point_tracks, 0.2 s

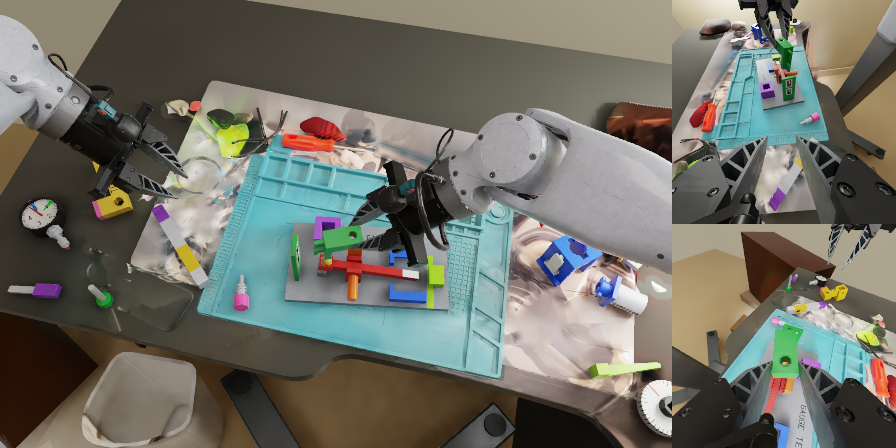R 27 17 729, -73 35 59, -19 -93 32, 26. L -225 -54 738, 64 48 60, -27 87 -41, 33. Camera 790, 0 -48 -88
0: (428.0, 203.6, 0.658)
1: (359.1, 252.1, 0.721)
2: (352.5, 220.8, 0.736)
10: (96.1, 135.0, 0.666)
11: (166.8, 201.4, 0.727)
12: (181.9, 169.5, 0.749)

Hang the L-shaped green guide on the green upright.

0: (422.8, 209.3, 0.660)
1: (352.6, 245.9, 0.730)
2: (351.0, 232.5, 0.737)
10: (72.9, 132.1, 0.667)
11: (146.7, 195.9, 0.733)
12: (159.9, 164.1, 0.755)
